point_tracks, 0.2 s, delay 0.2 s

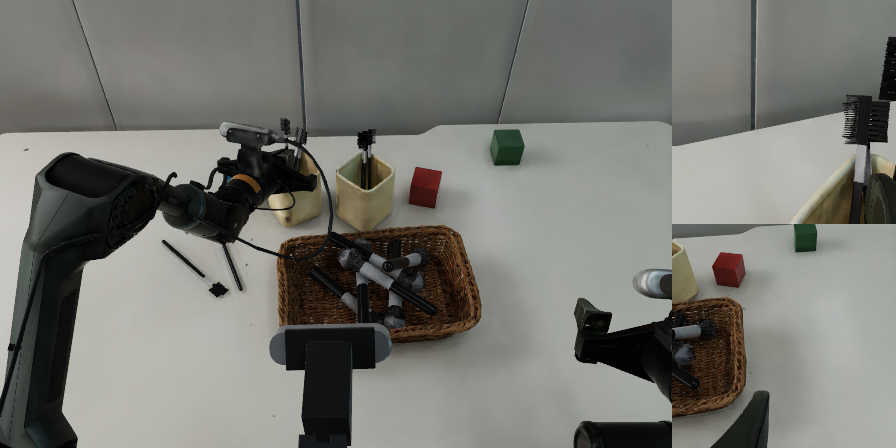R 310 93 645, 2 -31 95, 100 7 0, 101. L -83 -112 1034, 37 -47 80, 93 21 -31, 5. Camera 834, 0 -66 -75
0: (698.4, 378.1, 0.531)
1: (578.1, 310.4, 0.645)
2: (694.8, 318.4, 0.645)
10: (250.6, 187.6, 0.938)
11: (292.3, 157.9, 1.030)
12: (278.8, 155.2, 1.038)

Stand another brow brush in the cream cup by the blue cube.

0: (698.5, 378.1, 0.531)
1: (578.2, 310.4, 0.645)
2: (694.9, 318.4, 0.645)
10: (249.3, 187.4, 0.935)
11: (298.9, 159.0, 1.023)
12: (270.2, 153.4, 1.039)
